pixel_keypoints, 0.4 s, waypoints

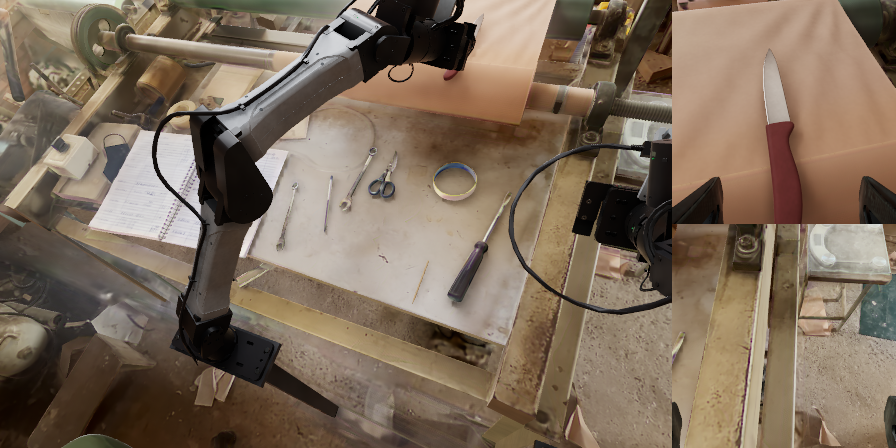R 389 -21 520, 41 -26 87, 91 20 -37, 98. L 196 -313 683, 60 -35 72, 79 41 -46, 67. Camera 700, -21 -51 -83

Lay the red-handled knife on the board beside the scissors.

R826514500745463502854490498 L592247580643254574598237572
